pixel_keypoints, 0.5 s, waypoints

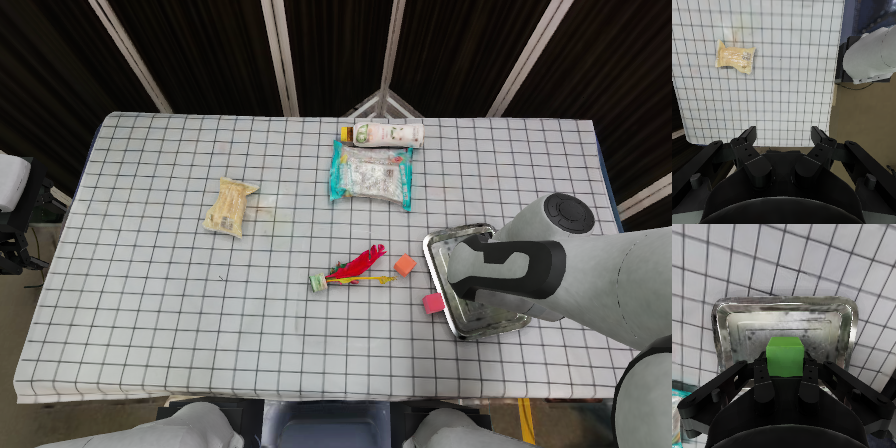R 321 109 815, 0 38 92, 21 90 -37, 43. L -449 20 581, 1 40 92, -2 92 -40, 85. Camera 846, 0 -38 -92

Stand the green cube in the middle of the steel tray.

R664554525640570513643584531
